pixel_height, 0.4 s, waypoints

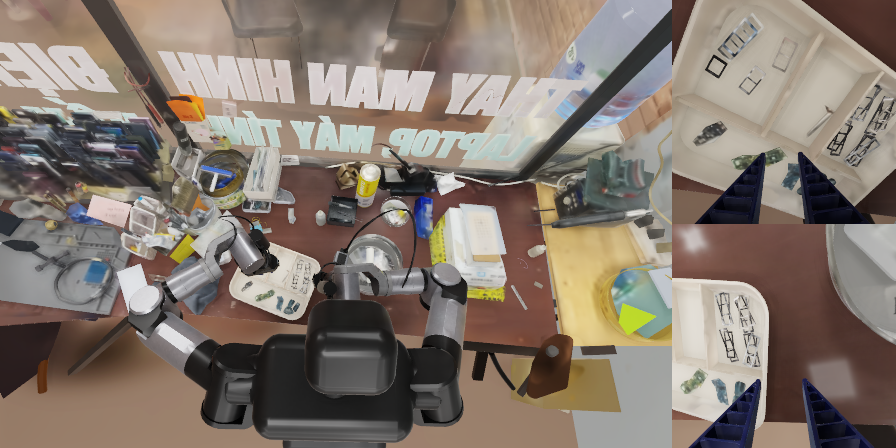R -17 1206 202, -20 95 25, 93 26 -27, 38. L -226 1234 251, 6 100 2, 98 -6 20, 31. Camera 1322, 1 94 33, 100 -1 0

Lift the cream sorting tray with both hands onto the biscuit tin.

R313293098499508509494 L241265089510546481499
